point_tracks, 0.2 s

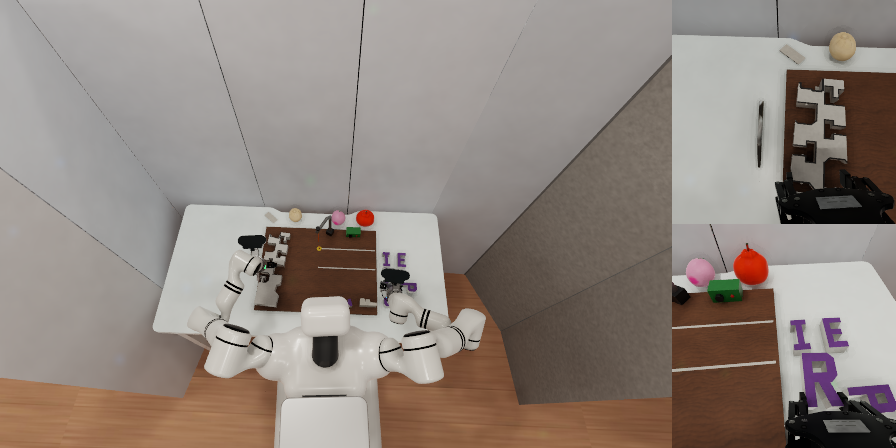R 220 242 1437, 6 -7 100, 99 12 -5, 42. L -287 170 1434, -2 14 99, 100 -3 3, 61. Camera 1452, 1 -48 -88
0: (393.0, 291.1, 1.317)
1: (382.5, 282.5, 1.438)
2: (397.7, 284.4, 1.435)
10: (259.8, 265.0, 1.315)
11: (275.4, 265.3, 1.435)
12: (255.4, 266.0, 1.433)

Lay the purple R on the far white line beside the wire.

0: (393.0, 291.1, 1.317)
1: (384.1, 282.7, 1.438)
2: (396.2, 284.2, 1.435)
10: (259.8, 265.1, 1.315)
11: (275.6, 265.3, 1.435)
12: (255.3, 266.1, 1.433)
